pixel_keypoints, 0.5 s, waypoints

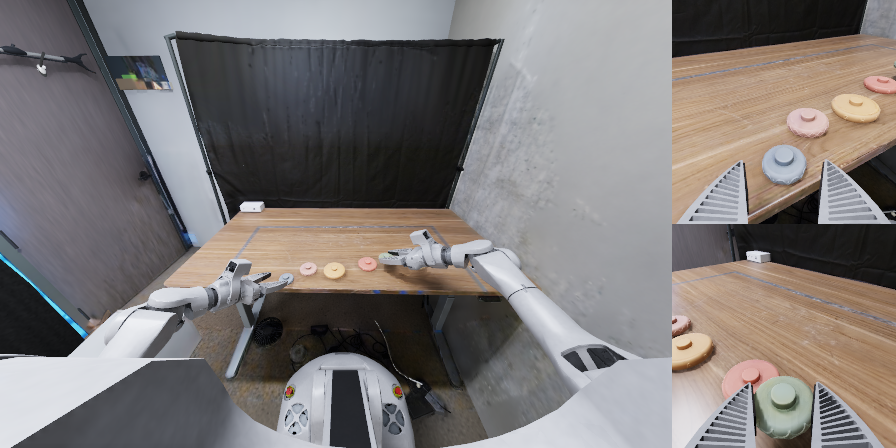R 216 138 822, -60 14 78, 71 -35 61, 61. L -225 208 727, 44 6 90, 87 24 -44, 76. Base. Camera 588, -1 -87 -49

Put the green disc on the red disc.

R563548505534554509544543499 L414593500449588504433577497 B500500500
